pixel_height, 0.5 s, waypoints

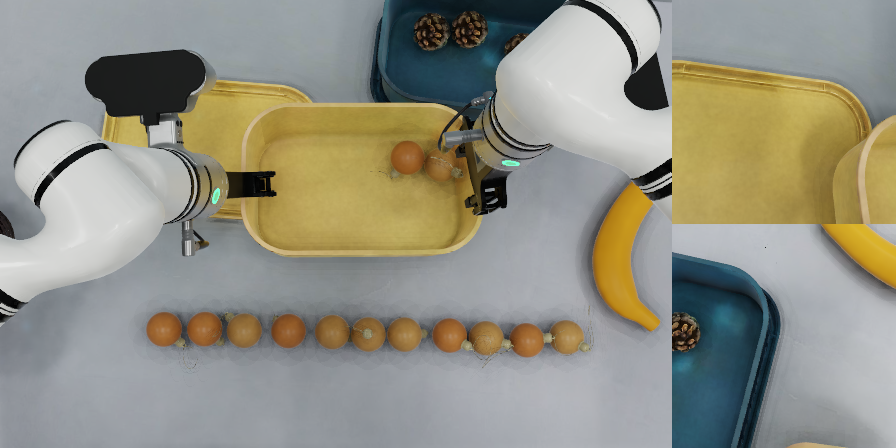R 163 724 248, 1 99 11, 16 10 -98, 45. L -58 768 248, 25 92 30, 97 -25 -2, 4. Camera 857, 4 96 26, 100 -4 0

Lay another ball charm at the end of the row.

R439167072500498501499 L249186089500500500496
